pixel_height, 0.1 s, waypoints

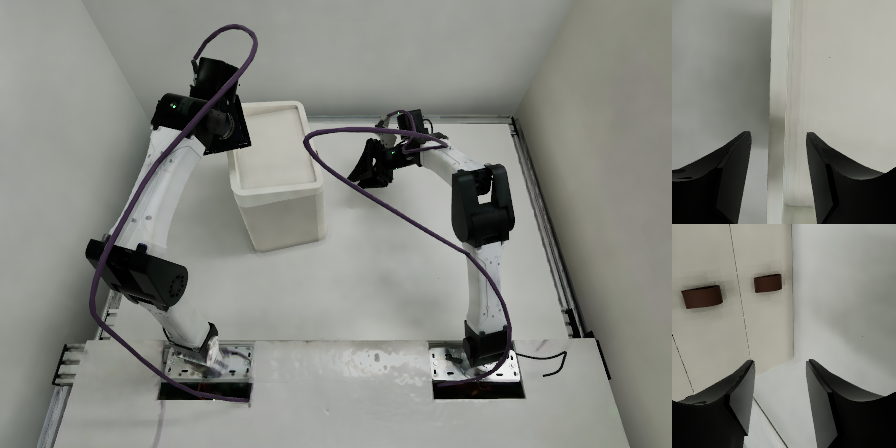R 56 850 623, -81 56 13, 58 81 11, 40. L -231 639 566, -18 73 65, 96 -1 28, 45. Camera 950, 0 87 50, 100 0 0

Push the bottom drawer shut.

R360179110501498500501 L224140336503505502501
